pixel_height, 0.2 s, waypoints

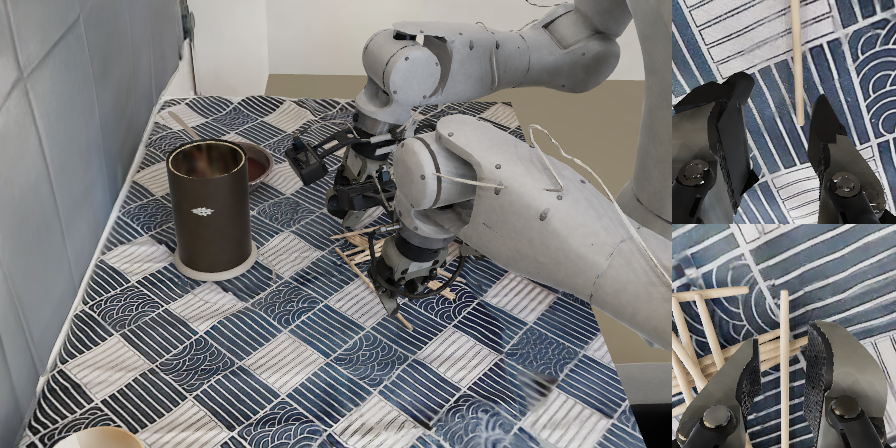R 21 630 913, -28 95 -12, -39 0 92, 21. L 85 620 728, -15 95 29, 90 1 44, 24. Camera 668, 1 57 82, 100 -1 0

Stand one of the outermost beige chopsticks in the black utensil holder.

R346219038 L399296043500501499498
